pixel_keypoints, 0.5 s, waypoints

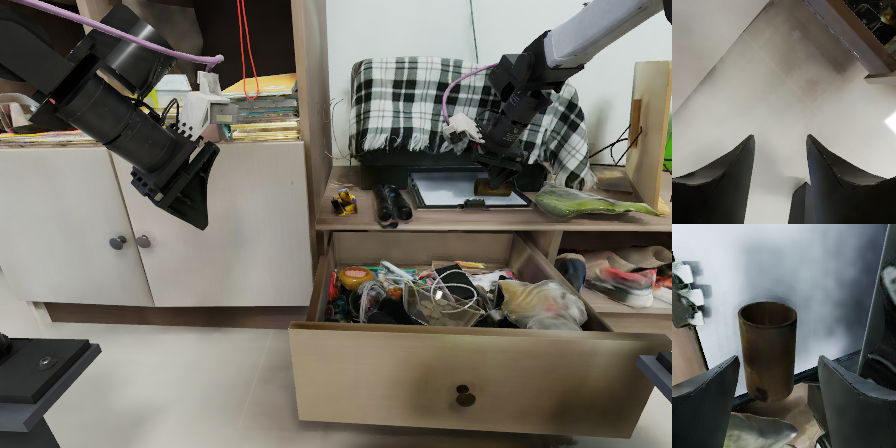R 341 -108 765, -22 61 76, 9 -76 64, 58. L -197 -16 490, 45 46 77, 67 40 -63, 39. Camera 289, -4 -91 -41

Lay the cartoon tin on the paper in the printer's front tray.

R666350341625447356639407375 L281409498371496497352471502
